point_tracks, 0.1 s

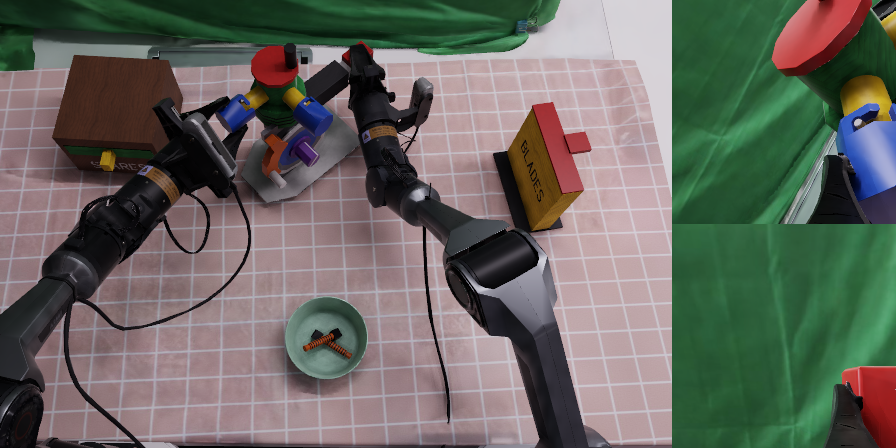R 36 -258 960, -22 -91 36, 0 36 93, 42. L -143 -141 810, 52 -67 54, 47 74 47, 35. Camera 912, 1 -37 -93
0: (377.1, 125.7, 0.917)
1: (359.5, 48.9, 0.931)
2: (358.0, 72.9, 0.988)
10: (170.0, 174.6, 0.746)
11: (240.6, 135.2, 0.823)
12: (217.9, 101.4, 0.797)

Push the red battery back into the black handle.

0: (366.0, 134.4, 0.911)
1: (347.6, 65.4, 0.944)
2: (347.2, 73.1, 0.963)
10: (173.6, 170.1, 0.748)
11: (236.8, 120.7, 0.817)
12: (228.6, 108.3, 0.807)
